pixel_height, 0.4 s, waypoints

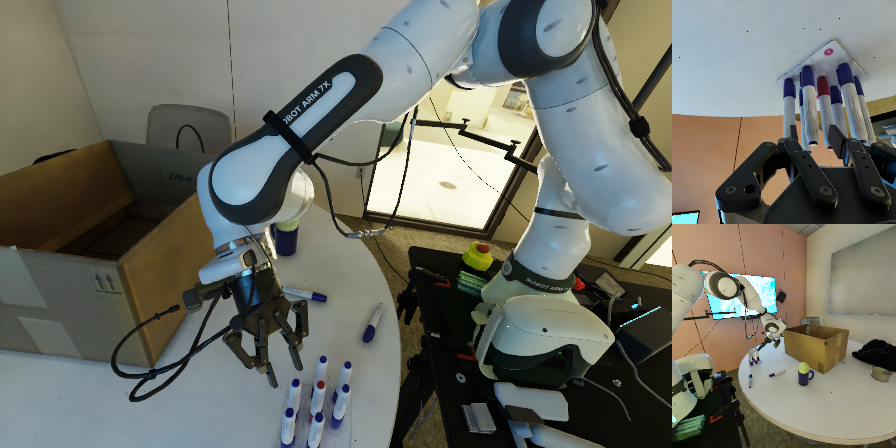R -22 429 237, 44 71 -55, 78 0 62, 42. Camera 553, 7 53 85, 99 -14 0

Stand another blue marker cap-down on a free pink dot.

R303334164528560469510
